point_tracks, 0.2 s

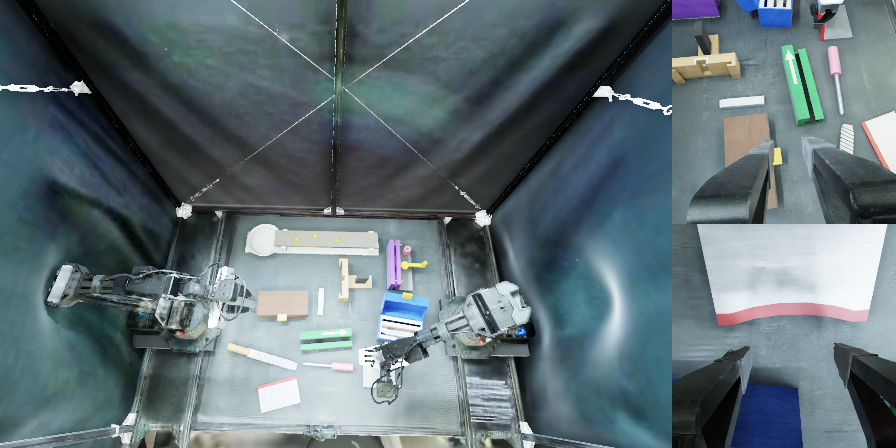R 143 437 1135, 0 44 90, -100 -3 1, 54. L -223 215 934, 76 32 57, -5 90 -43, 18. Camera 1239, 2 -44 -90
0: (384.3, 353.9, 1.027)
1: (391.0, 358.0, 1.135)
2: (368.3, 357.3, 1.135)
10: (209.9, 295.0, 0.865)
11: (251.8, 311.1, 0.926)
12: (254.0, 297.1, 0.942)

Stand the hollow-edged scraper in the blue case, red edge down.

0: (384.4, 353.3, 1.026)
1: (390.9, 357.7, 1.133)
2: (367.9, 357.1, 1.133)
10: (211.1, 295.3, 0.866)
11: (252.6, 311.6, 0.927)
12: (254.9, 297.4, 0.943)
